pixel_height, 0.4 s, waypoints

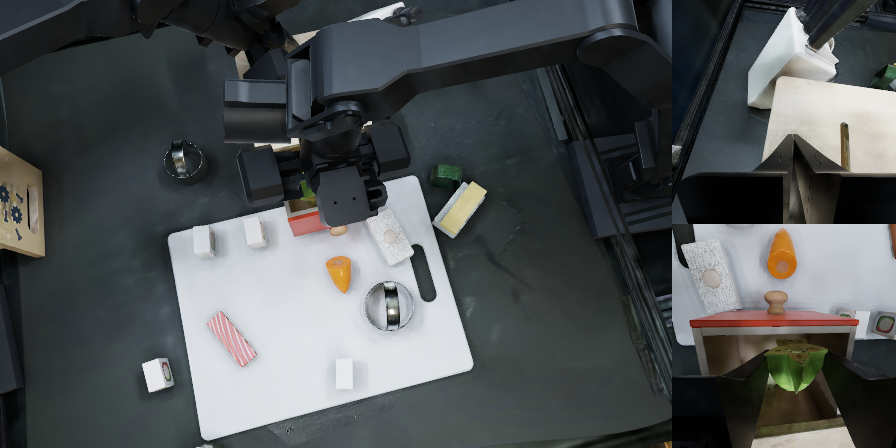R -21 613 197, -12 99 -10, -95 -14 -26, 42. L -57 581 373, 58 79 19, 36 -4 -93, 0. Camera 704, 0 97 24, 100 0 0

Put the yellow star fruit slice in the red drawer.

R319191077500501499496 L292052115497501502500
